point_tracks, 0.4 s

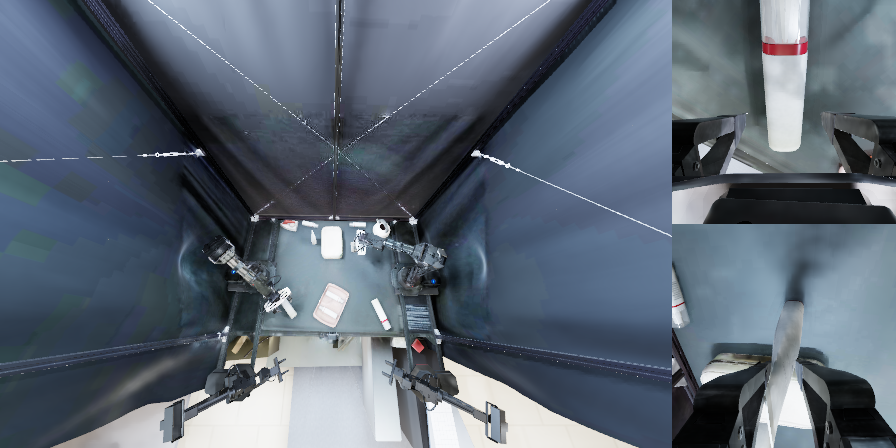R 123 136 1207, -22 28 93, -1 96 -29, 20. L -294 468 1080, 15 60 78, 75 -58 30, 60. Camera 1254, 2 -44 -90
0: (361.6, 241.5, 1.095)
1: (355.0, 242.1, 1.213)
2: (355.1, 248.3, 1.201)
10: (276.6, 299.4, 0.986)
11: (290.7, 300.5, 1.092)
12: (279.0, 310.4, 1.068)

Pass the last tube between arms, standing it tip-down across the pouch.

0: (361.4, 242.5, 1.095)
1: (354.8, 244.2, 1.210)
2: (354.9, 247.3, 1.205)
10: (277.1, 299.5, 0.993)
11: (291.0, 300.5, 1.099)
12: (279.3, 310.5, 1.075)
